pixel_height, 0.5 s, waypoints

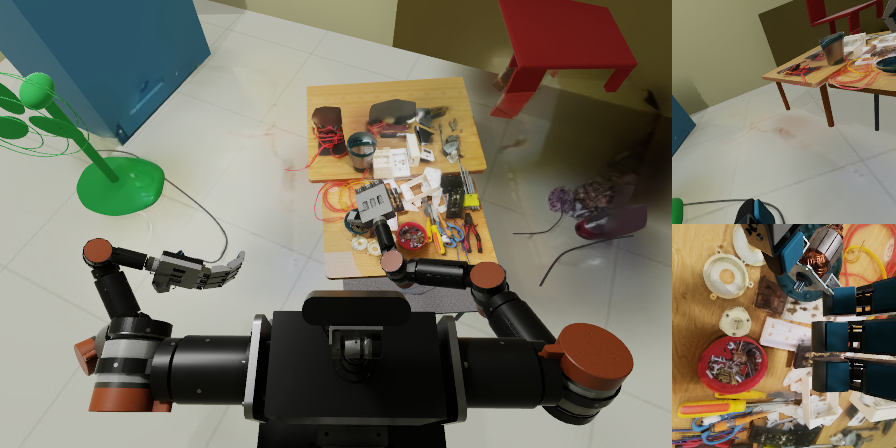R 93 1176 681, 30 95 3, -33 13 -93, 20, tips -99 -65 137, -98 -109 134, -62 -109 119, -38 -126 117. L -470 1143 528, -2 35 94, 100 1 2, 145, tips -104 35 147, -157 205 127, -127 222 126, -95 235 127. Camera 1303, -2 87 49, 100 2 0

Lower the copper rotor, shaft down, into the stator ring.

R390236109499482436499t500500500i500499500m500500500r500500500 L198255160500500500499t500500500r500500500
